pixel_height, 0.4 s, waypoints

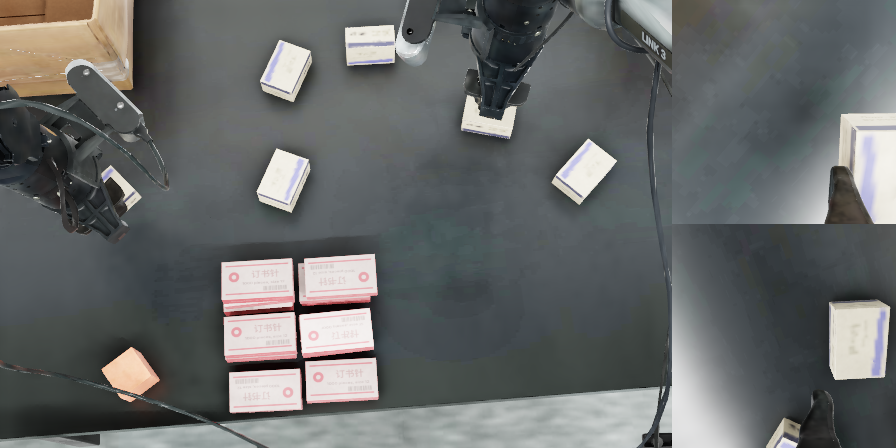R 122 736 381, 1 100 2, 27 -2 96, 54. L -256 780 281, 11 99 11, 70 0 -71, 36. Camera 853, -4 95 31, 100 4 0

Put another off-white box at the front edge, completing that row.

R503072108498492500499 L100193075500500500493
